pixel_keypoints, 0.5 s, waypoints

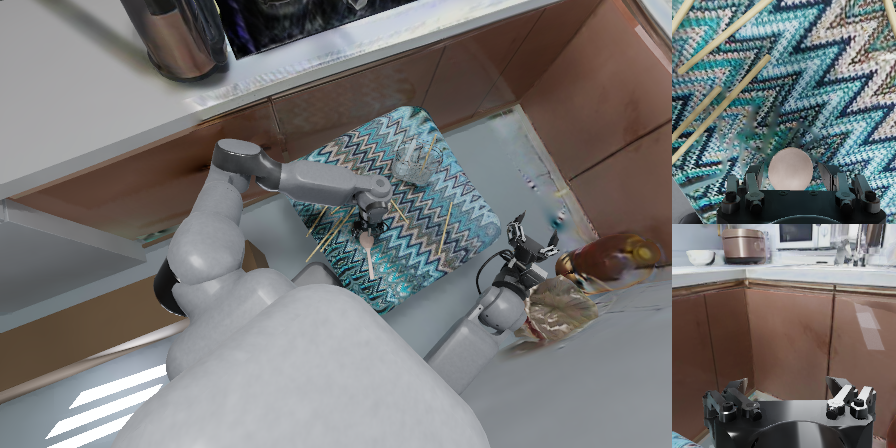R 540 -7 908, 57 -68 46, 80 57 -16, 88. L 104 47 1164, 2 43 90, 99 -12 3, 59. Camera 1148, 0 -26 -96

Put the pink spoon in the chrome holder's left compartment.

L533498500536519500525522501
